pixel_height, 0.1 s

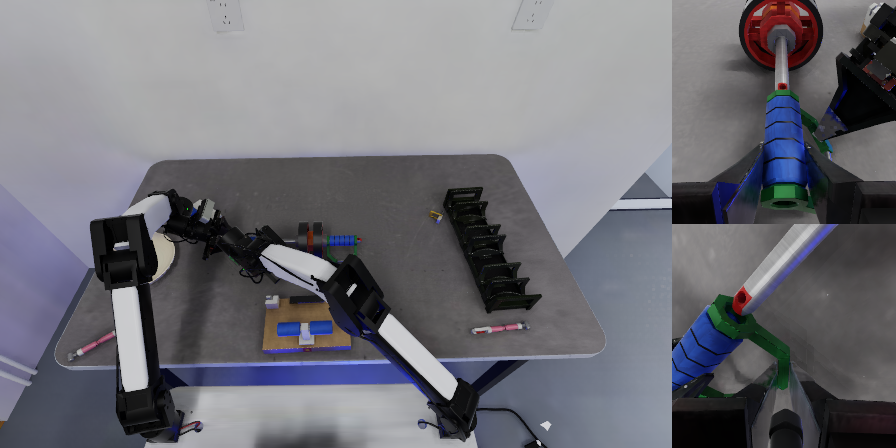R -232 787 529, -21 80 56, 68 53 -51, 8. L -279 756 571, 87 49 2, 2 1 -100, 28. Camera 815, 0 76 64, 100 0 0

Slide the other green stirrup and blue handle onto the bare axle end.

R255260029500500500492 L239242059500500500472
